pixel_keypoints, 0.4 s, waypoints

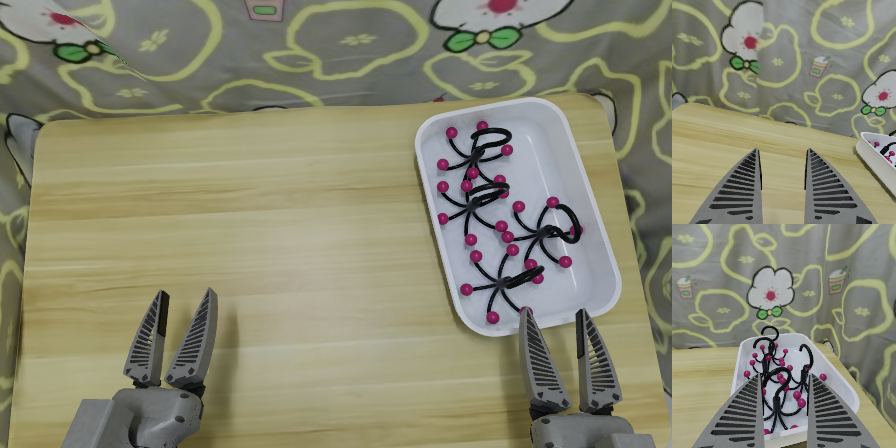R 273 121 596, 2 -83 56, 100 3 0, 60. L -194 100 615, 9 -81 57, 96 -8 -26, 60. Camera 777, 0 -23 -97

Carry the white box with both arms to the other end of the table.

R766764539716616540779632541 L406622561470517557413501554
